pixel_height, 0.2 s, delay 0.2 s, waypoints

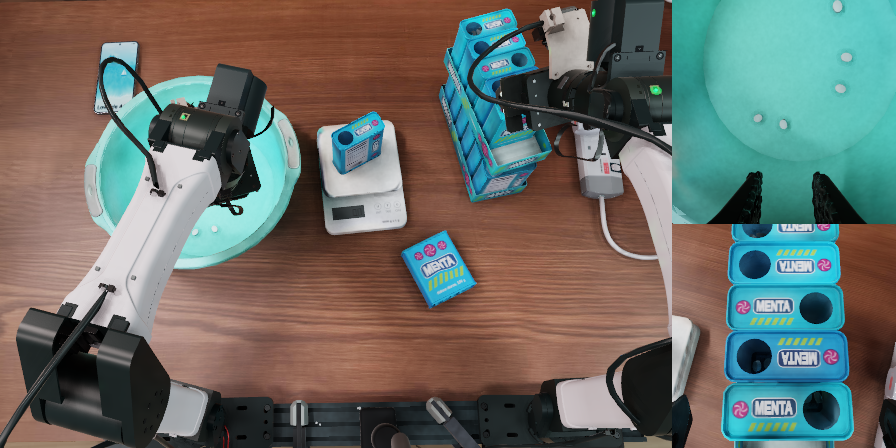R 250 664 396, -17 80 57, 96 0 28, 88. L -185 740 291, -27 94 19, 92 19 34, 23. Camera 903, -2 95 30, 100 2 0

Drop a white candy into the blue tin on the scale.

R534088240501500500501 L208203121492505487499
